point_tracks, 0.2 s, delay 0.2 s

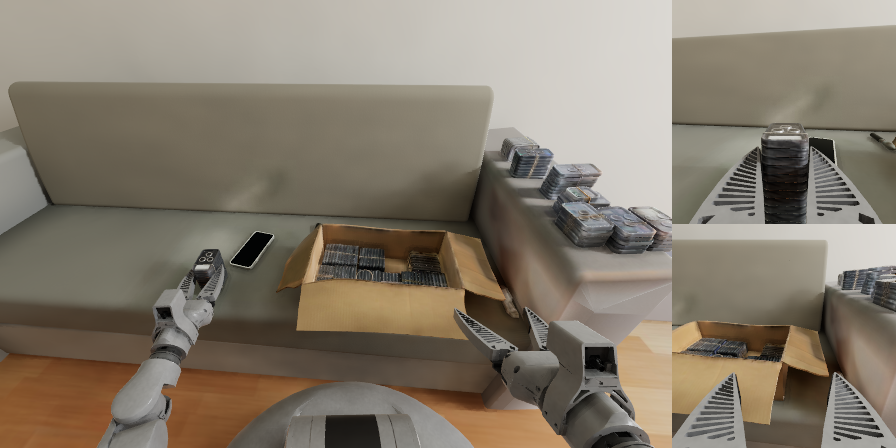R 294 171 510, 1 -27 96, 100 -2 -2, 119. L -355 130 752, -4 -57 82, 100 -3 3, 62. Base. Camera 629, -1 -79 -61
0: (536.7, 363.3, 0.394)
1: (454.9, 315.2, 0.511)
2: (529.4, 314.3, 0.508)
10: (190.9, 306.3, 0.654)
11: (222.9, 270.4, 0.754)
12: (193.1, 271.5, 0.751)
base: (0.000, 0.000, 0.000)

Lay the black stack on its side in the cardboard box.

0: (536.8, 363.4, 0.394)
1: (455.0, 315.2, 0.511)
2: (529.4, 314.3, 0.508)
10: (171.5, 285.3, 0.608)
11: (209.6, 257.5, 0.713)
12: (194.9, 256.1, 0.718)
base: (0.000, 0.000, -0.001)
